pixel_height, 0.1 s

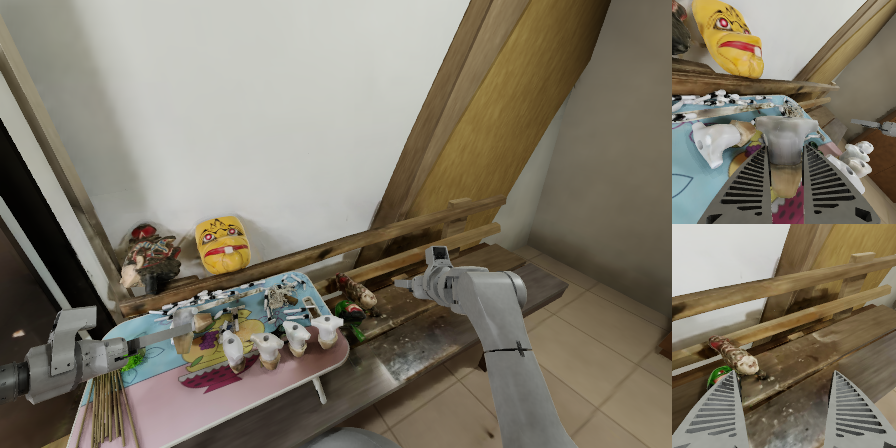R 248 574 629, 0 65 76, 100 1 -1, 119. L -367 532 423, 57 43 71, 78 -56 -28, 44. Base. Camera 640, 0 50 87, 100 0 0

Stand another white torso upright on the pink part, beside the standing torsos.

R417283065 L189341099521487500496 B500500500
